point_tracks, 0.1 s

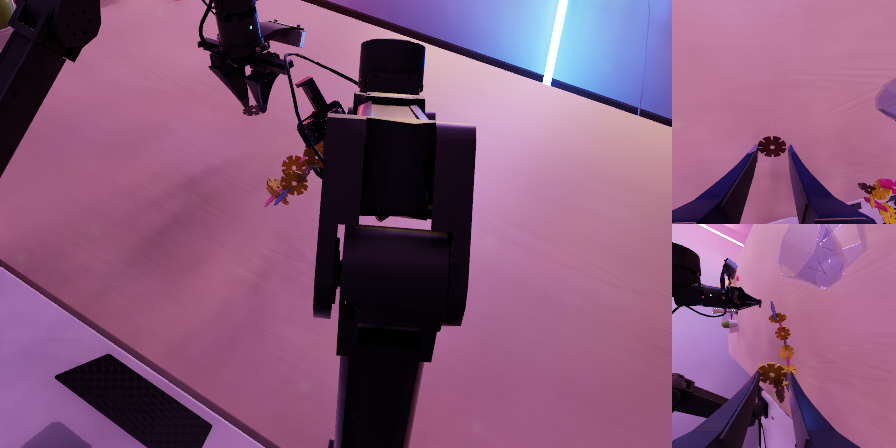R -19 -78 923, -37 -2 93, 49 85 21, 31. L -123 -176 1178, 11 80 59, 75 33 -58, 31. Camera 707, 0 -75 -66
0: (360.8, 148.7, 0.811)
1: (308.4, 136.4, 0.917)
2: (330.7, 175.1, 0.928)
10: (237.4, 26.1, 1.107)
11: (264.4, 107.7, 1.164)
12: (240.3, 99.3, 1.193)

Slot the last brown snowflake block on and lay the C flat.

0: (360.9, 148.4, 0.811)
1: (315.3, 148.1, 0.921)
2: (324.0, 163.3, 0.925)
10: (236.4, 19.7, 1.070)
11: (269.9, 100.1, 1.127)
12: (259.2, 99.6, 1.139)
